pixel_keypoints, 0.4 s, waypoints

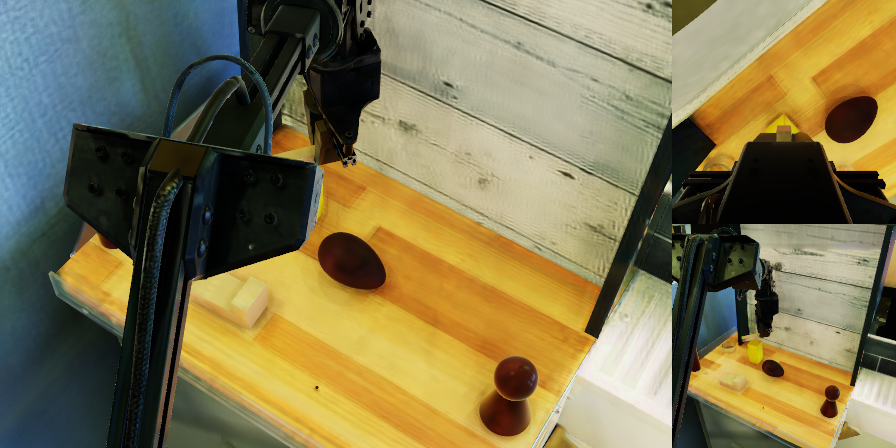R -5 -65 773, 0 60 80, 32 76 -57, 10. Camera 671, 0 -60 -80

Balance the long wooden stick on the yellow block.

R488220509487373505494400512
